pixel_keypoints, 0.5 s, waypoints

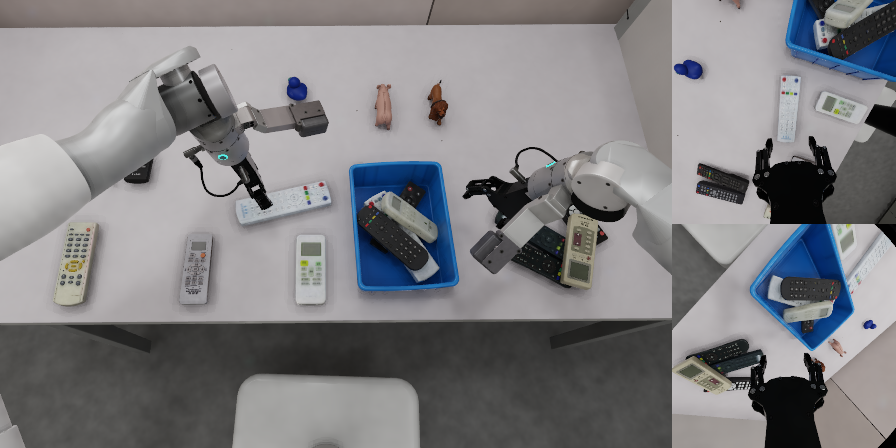R 248 -26 779, -25 14 96, -76 -64 -10, 70. L -131 -66 806, 12 30 94, 40 86 -33, 66. Camera 849, 3 -36 -93

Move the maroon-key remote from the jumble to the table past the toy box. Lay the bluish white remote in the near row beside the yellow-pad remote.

R797494496764520502716483500 L427387527452469521440402524
